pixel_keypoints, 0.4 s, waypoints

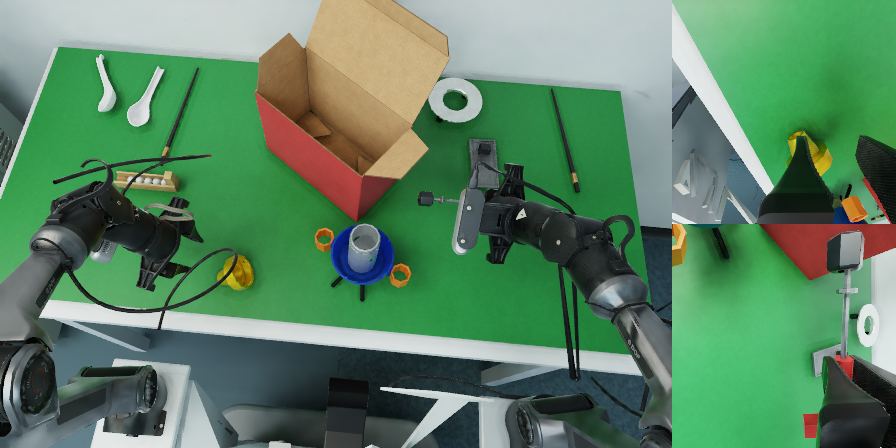R 227 -31 787, -22 -24 94, 11 -97 -22, 14. L -240 48 822, 29 28 92, 31 -93 19, 43. Camera 861, 0 -38 -93

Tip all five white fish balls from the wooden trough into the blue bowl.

R663541465617496459618478457 L312498496358496501339543508
